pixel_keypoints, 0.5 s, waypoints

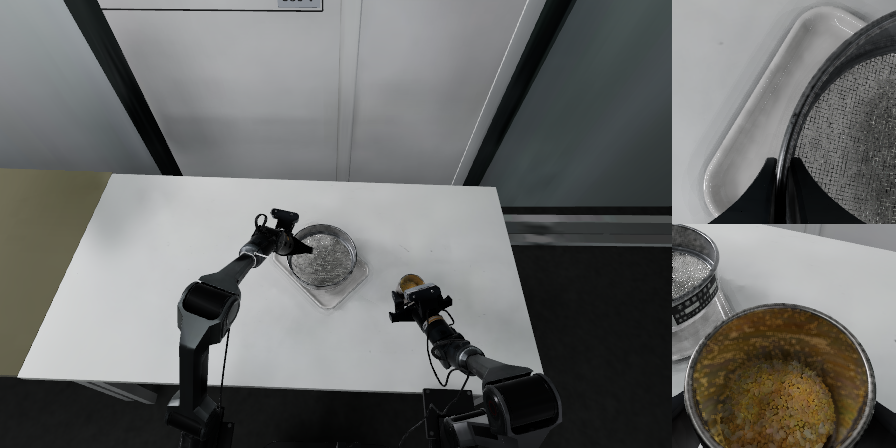R 197 182 1020, -24 -43 87, 96 -23 16, 74. L -136 68 1147, 13 15 98, 97 20 -16, 6. Camera 1058, 2 -55 -83

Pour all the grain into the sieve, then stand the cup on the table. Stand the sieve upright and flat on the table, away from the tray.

R593636486563595487581587482 L443521486458529488453527487
